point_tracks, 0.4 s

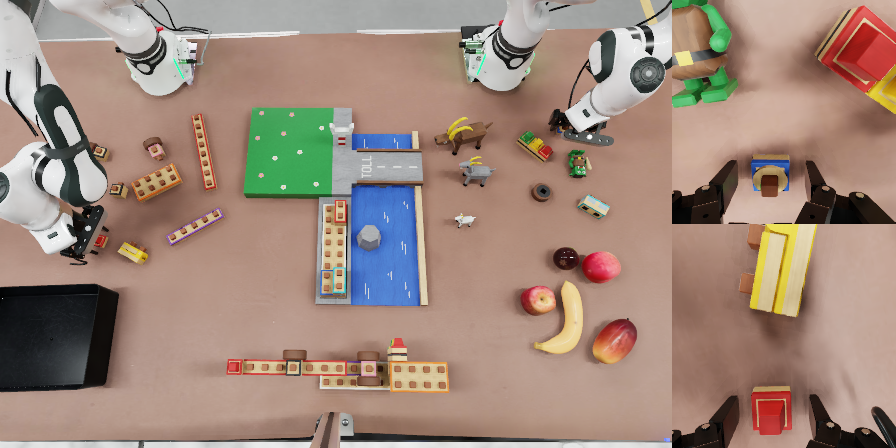R -647 45 1092, 2 33 94, -25 92 -32, 61. L 671 -279 1180, 8 8 99, -97 -22 10, 60. Camera 1047, -2 -33 -94
0: (70.0, 226.4, 0.979)
1: (104.6, 227.0, 1.105)
2: (91.7, 254.8, 1.079)
10: (585.8, 114.7, 1.061)
11: (550.1, 126.4, 1.184)
12: (578.0, 131.8, 1.176)

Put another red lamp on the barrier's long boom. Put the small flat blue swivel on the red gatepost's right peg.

0: (69.5, 225.6, 0.977)
1: (104.0, 227.0, 1.103)
2: (91.7, 253.4, 1.078)
10: (586.1, 114.5, 1.059)
11: (551.0, 126.5, 1.182)
12: (577.3, 131.6, 1.174)
